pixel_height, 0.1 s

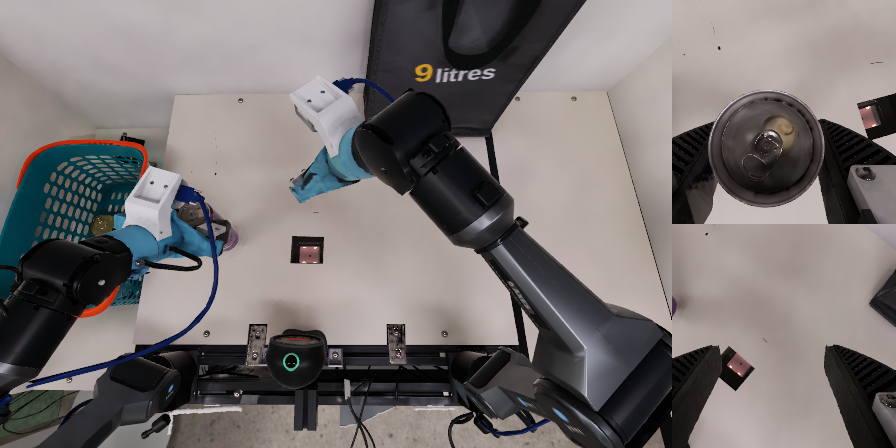R -17 453 233, -30 89 35, 77 1 64, 78. L -238 532 166, 15 85 50, 96 0 -29, 58. Camera 827, -1 96 29, 100 1 0

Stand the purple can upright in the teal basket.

R329166374500500500501 L202221297500499500492
